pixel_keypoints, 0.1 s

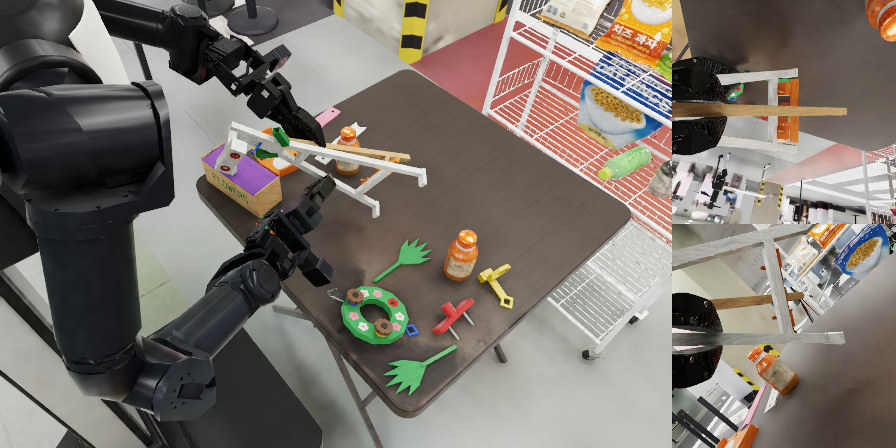R -21 -95 1103, 38 -60 71, -71 31 64, 14. L -35 -161 1067, 71 69 14, 53 -38 -76, 14. Camera 820, 0 -63 -78

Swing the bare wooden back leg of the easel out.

R466482500494431504487436496 L435316494483369509478377499
